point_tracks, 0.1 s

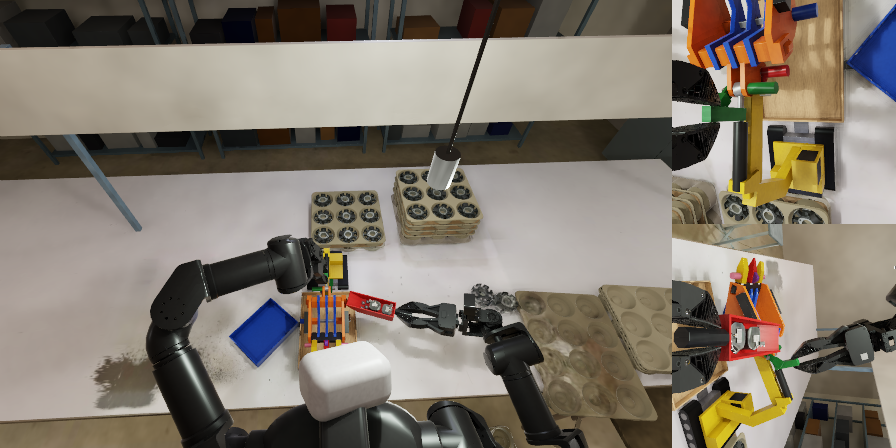R 203 277 1018, -93 -5 36, 28 -73 62, 18. L -35 172 1087, 26 42 87, -1 -90 43, 16. Camera 1258, 0 -64 -77
0: (440.9, 318.6, 0.975)
1: (399.8, 318.2, 1.006)
2: (401.7, 307.3, 1.030)
10: (314.2, 264.6, 0.982)
11: (325.6, 270.4, 1.095)
12: (325.6, 280.9, 1.079)

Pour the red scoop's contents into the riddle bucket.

0: (440.0, 319.4, 0.965)
1: (399.0, 316.9, 1.002)
2: (399.9, 311.1, 1.015)
10: (314.1, 263.8, 0.985)
11: (325.6, 271.5, 1.094)
12: (325.5, 277.3, 1.086)
